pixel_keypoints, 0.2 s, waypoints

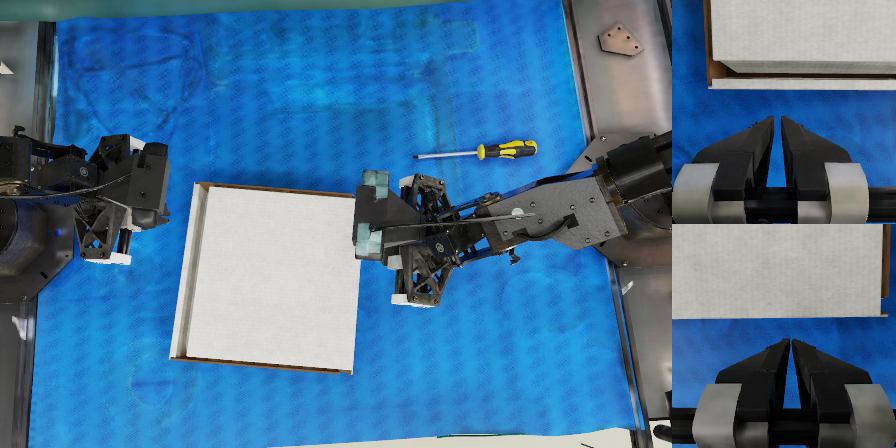R 62 34 682, -46 16 87, 9 -97 23, 0. L -235 -12 695, 38 22 90, -7 97 -21, 0. Camera 771, 0 -21 -98

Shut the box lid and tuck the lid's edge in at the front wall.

R604525507547554506548532506 L256456508326504508328482507
